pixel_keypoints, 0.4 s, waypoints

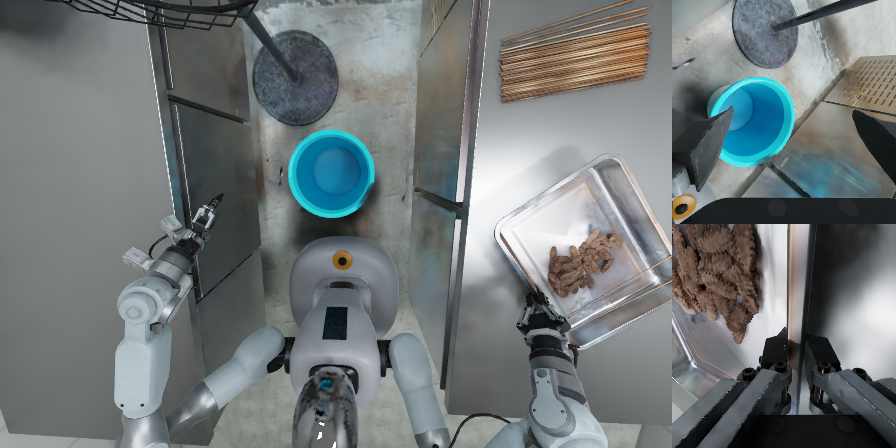R 478 157 657, 35 -61 71, -66 39 65, 12. L -320 -55 755, 26 -73 64, 45 -50 -74, 91. Camera 1502, -7 22 -97

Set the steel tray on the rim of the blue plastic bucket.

R641643499638573502631577492 L360519500388452496383487504
